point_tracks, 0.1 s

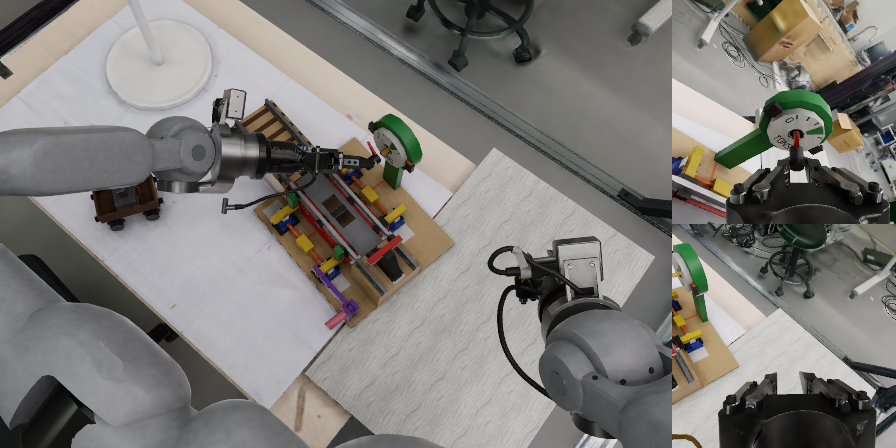R 273 42 813, 13 -27 95, 98 -14 -17, 24. L 50 -97 961, 91 1 41, 40 15 -90, 16. Camera 1016, 0 -37 -93
0: (558.8, 288.7, 0.699)
1: (522.0, 257.3, 0.817)
2: (556.3, 253.1, 0.810)
10: (296.6, 158.5, 0.911)
11: (372.8, 163.5, 0.945)
12: (362.7, 162.2, 0.977)

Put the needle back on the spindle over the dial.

0: (558.7, 288.8, 0.699)
1: (521.9, 257.3, 0.817)
2: (556.2, 253.2, 0.810)
10: (299.1, 156.1, 0.911)
11: (372.9, 160.9, 0.952)
12: (367.1, 160.2, 0.970)
